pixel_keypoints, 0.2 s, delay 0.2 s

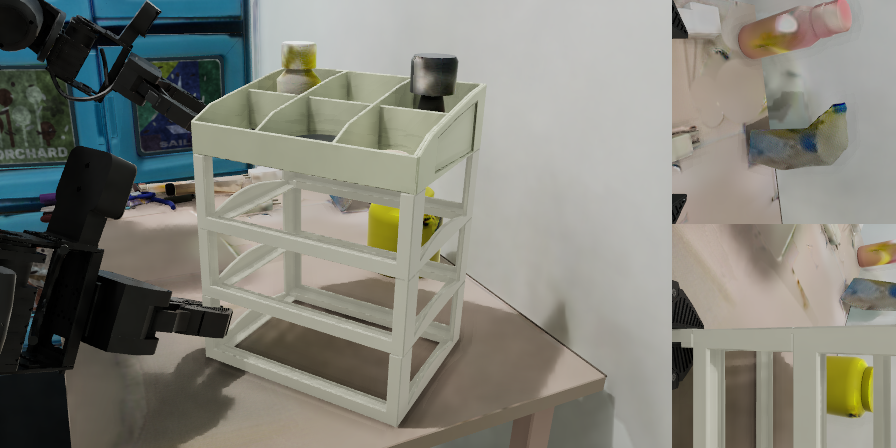R -126 99 648, 41 19 89, 87 20 -45, 8. L -198 -160 1033, 78 47 42, 24 39 -89, 108. Camera 374, 2 -93 -37

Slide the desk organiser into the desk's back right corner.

R302619520378632509392639513
